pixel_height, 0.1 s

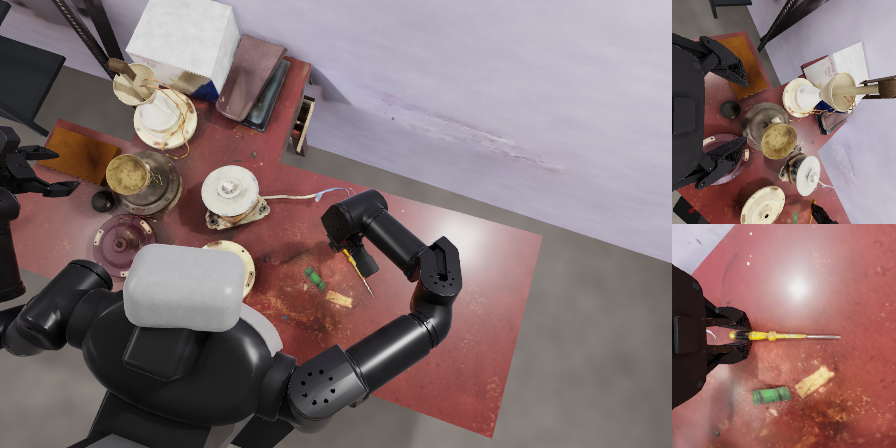R 23 1294 216, -1 100 0, -84 0 -54, 19. L -681 1079 377, 43 83 36, 66 -1 -75, 92. Camera 1307, 0 98 21, 100 0 0

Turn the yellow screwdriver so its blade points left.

R344245027500502500481
